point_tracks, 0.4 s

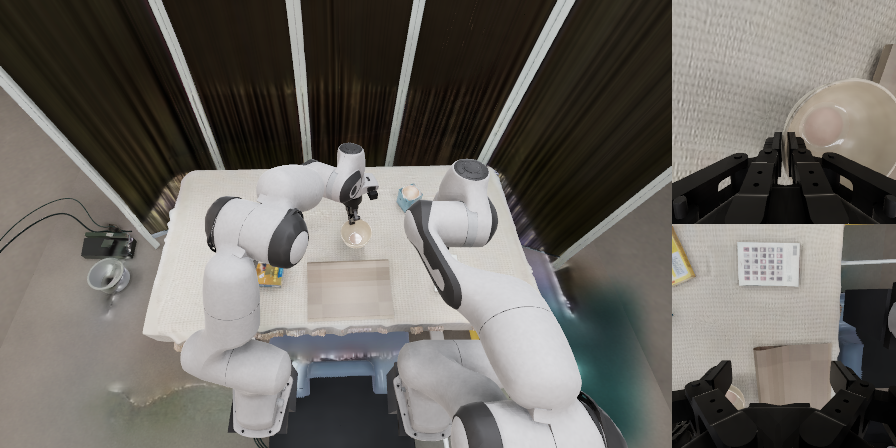R 273 50 996, -1 49 87, -2 87 -49, 85. L 57 -16 1285, 4 63 77, 28 74 -62, 6. Camera 1206, 0 -51 -86
0: (443.5, 220.4, 0.892)
1: (429.9, 225.6, 1.022)
2: (434.2, 258.6, 0.970)
10: (351.4, 197.0, 1.192)
11: (352.7, 222.1, 1.277)
12: (350.6, 217.0, 1.293)

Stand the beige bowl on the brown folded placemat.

10: (351.2, 196.6, 1.189)
11: (352.4, 221.3, 1.276)
12: (350.7, 217.3, 1.288)
